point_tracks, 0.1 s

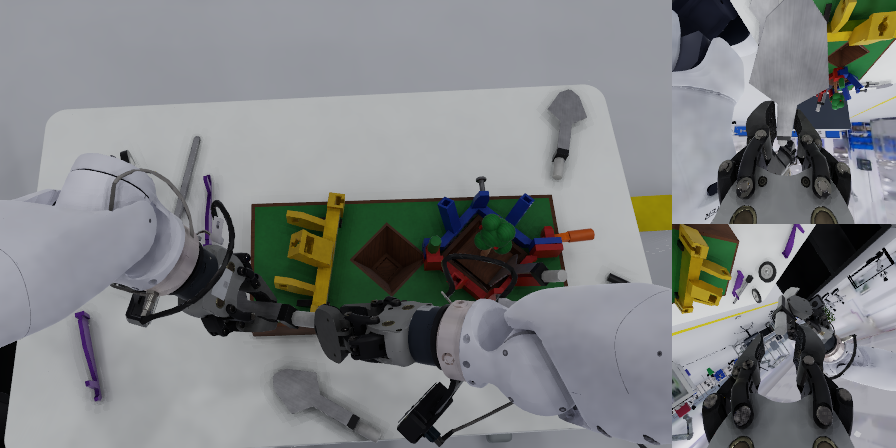R 0 107 731, -80 0 61, -57 32 -75, 37. L -84 102 781, 53 44 72, 21 -90 39, 23. Camera 1019, 0 -39 -92
0: (433.6, 332.8, 0.658)
1: (350.8, 311.1, 0.752)
2: (320.8, 333.8, 0.709)
10: (192.9, 271.9, 0.695)
11: (268.4, 294.6, 0.790)
12: (259.2, 329.4, 0.773)

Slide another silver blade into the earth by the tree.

0: (428.0, 333.9, 0.661)
1: (346.5, 311.8, 0.756)
2: (316.0, 334.6, 0.712)
10: (192.9, 271.9, 0.695)
11: (266.0, 303.7, 0.785)
12: (261.7, 320.0, 0.778)
